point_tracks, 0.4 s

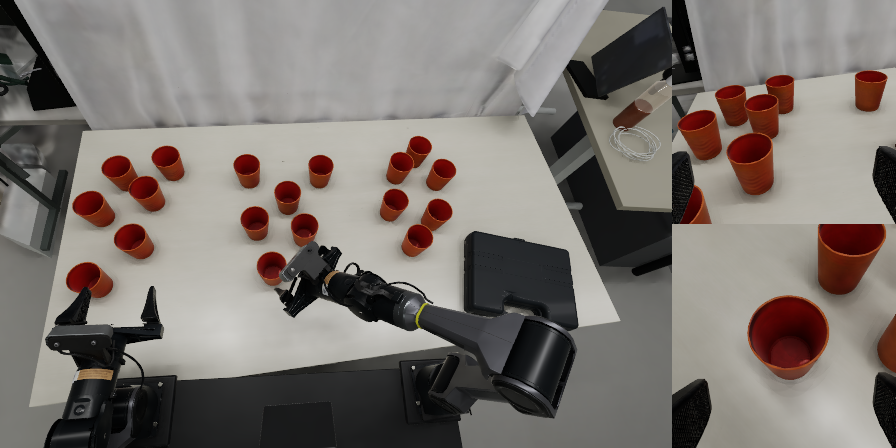R -88 107 760, -64 -5 77, 57 -71 42, 91. L -385 127 632, -11 -79 60, 98 2 21, 100. Camera 865, 11 -43 -90
0: (329.9, 284.6, 0.668)
1: (278.4, 294.8, 0.737)
2: (310.3, 255.0, 0.783)
10: (100.1, 365.0, 0.560)
11: (155.7, 294.7, 0.645)
12: (81.4, 296.3, 0.620)

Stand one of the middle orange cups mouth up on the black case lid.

0: (324.3, 282.6, 0.672)
1: (272.9, 291.8, 0.740)
2: (304.6, 252.4, 0.786)
